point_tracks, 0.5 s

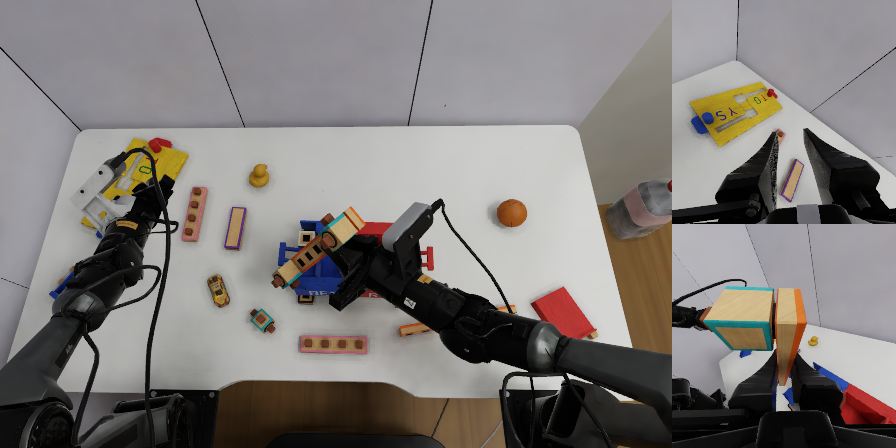R -4 26 626, -77 -47 43, 63 -51 58, 15. L -333 -57 759, -14 -55 83, 73 -62 -29, 34. Camera 854, -4 -40 -92
0: (402.4, 285.3, 0.575)
1: (325.3, 248.3, 0.616)
2: (340.7, 235.2, 0.636)
10: (129.1, 229.8, 0.660)
11: (156.2, 181.8, 0.751)
12: (137.8, 201.5, 0.767)

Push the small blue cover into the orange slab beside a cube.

0: (402.6, 285.2, 0.575)
1: (329.0, 245.5, 0.621)
2: (337.7, 238.2, 0.633)
10: (112.8, 247.9, 0.685)
11: (132.5, 203.4, 0.781)
12: (113.5, 222.9, 0.789)
